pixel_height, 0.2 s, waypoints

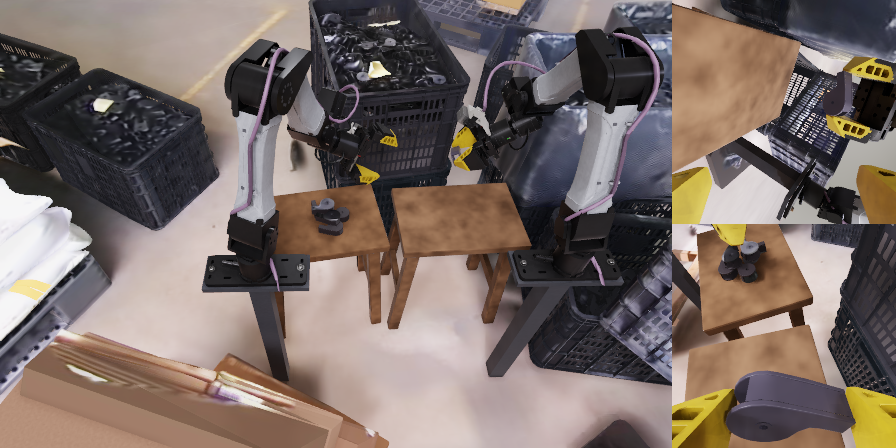R 294 770 846, -80 61 3, 10 8 99, 62. L 111 761 816, 87 49 8, 44 -84 32, 83. Camera 1332, 0 78 63, 100 0 0

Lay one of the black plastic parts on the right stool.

R470163542501485471494 L368167558491501525501
